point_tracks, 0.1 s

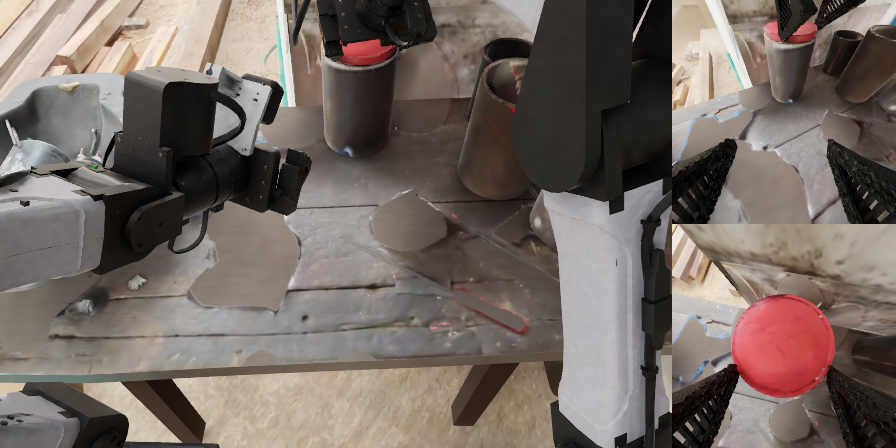R 42 -239 647, -11 12 99, 97 -19 13, 92. L -79 -81 571, 37 -30 88, 90 33 -27, 94. Camera 548, -1 -62 -79
0: (386.1, -6.0, 0.529)
1: (326.6, 52.5, 0.640)
2: (406.7, 40.4, 0.655)
10: (208.5, 176.7, 0.465)
11: (312.3, 169.9, 0.555)
12: (229.4, 142.1, 0.586)

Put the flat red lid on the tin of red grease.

0: (386.3, -6.4, 0.529)
1: (325.9, 51.7, 0.640)
2: (407.5, 39.3, 0.655)
10: (208.5, 176.9, 0.465)
11: (312.4, 170.1, 0.555)
12: (229.2, 142.1, 0.586)
